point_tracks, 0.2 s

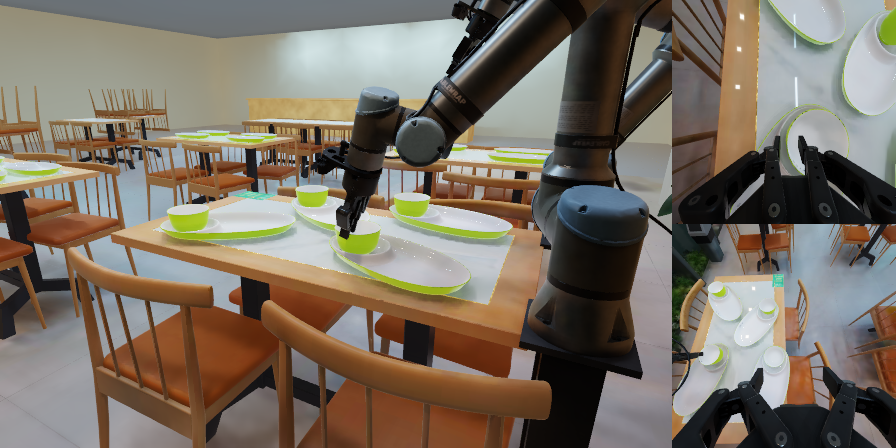R 340 -431 1189, -43 76 49, 48 -27 83, 88. L 28 14 940, -18 79 58, 47 -45 76, 30. Camera 382, 0 -95 -31
0: (477.3, 35.4, 1.129)
1: (447.9, 75.3, 1.144)
2: (457.1, 76.6, 1.233)
10: (359.1, 185.9, 0.870)
11: (352.8, 225.2, 0.959)
12: (343.0, 235.2, 0.921)

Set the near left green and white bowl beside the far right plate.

10: (359.4, 187.3, 0.871)
11: (353.1, 226.4, 0.960)
12: (343.3, 236.5, 0.921)
